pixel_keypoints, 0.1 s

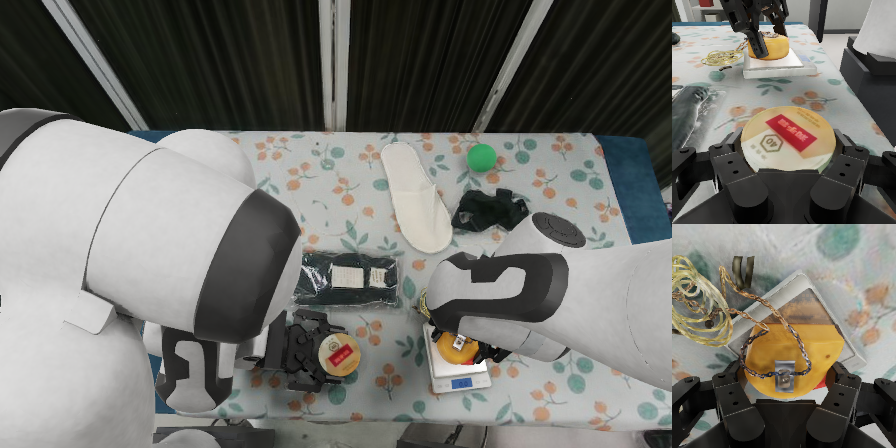R 214 217 806, -19 65 74, 86 48 -19, 65. L 6 237 820, 91 23 34, -8 91 -40, 71. Camera 864, 2 -40 -92

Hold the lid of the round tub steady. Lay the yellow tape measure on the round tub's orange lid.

R651631487609672484632692493 L440682500503718510504675490
